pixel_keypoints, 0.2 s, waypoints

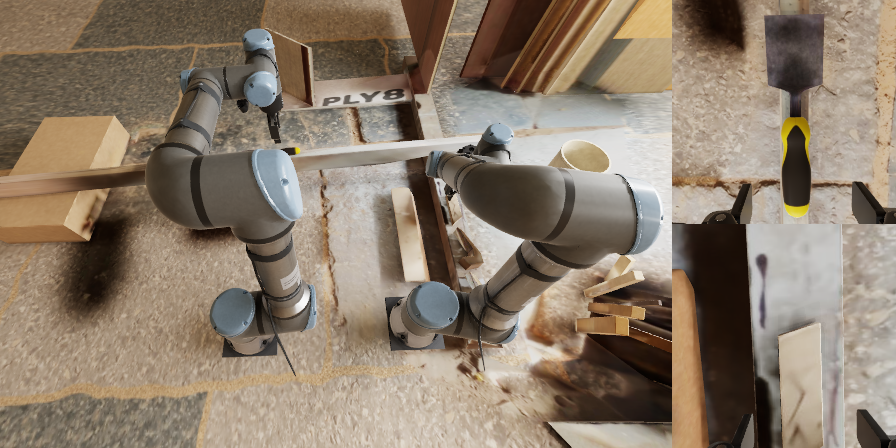R 449 -95 1122, -1 49 87, 100 -2 2, 72. L -197 -303 1035, 0 49 87, -12 -86 49, 69. Camera 1060, 0 -49 -87

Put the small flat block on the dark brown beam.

R639421473611454476640453476 L435322500441350502442383498
